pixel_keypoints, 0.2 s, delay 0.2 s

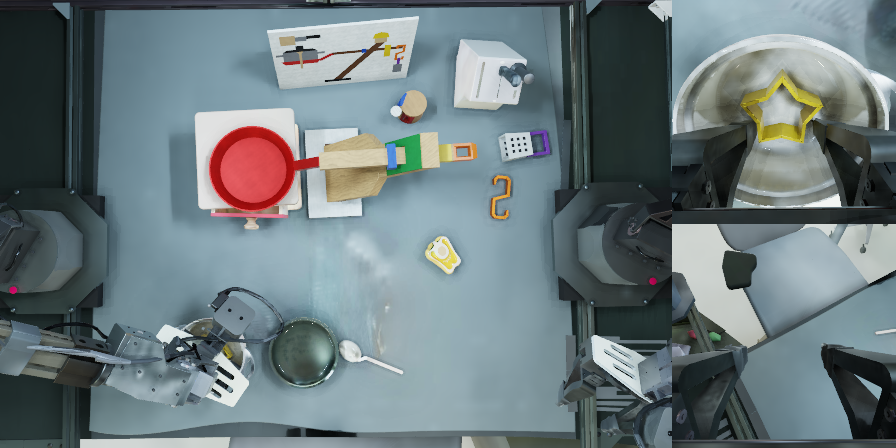R 332 251 661, -39 67 63, -86 -52 2, 60. L -209 222 817, -5 13 99, 83 56 -3, 47. Camera 848, 1 -5 -100

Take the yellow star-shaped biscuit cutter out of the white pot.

R818719495774809496719759495 L357719501389717501358685501
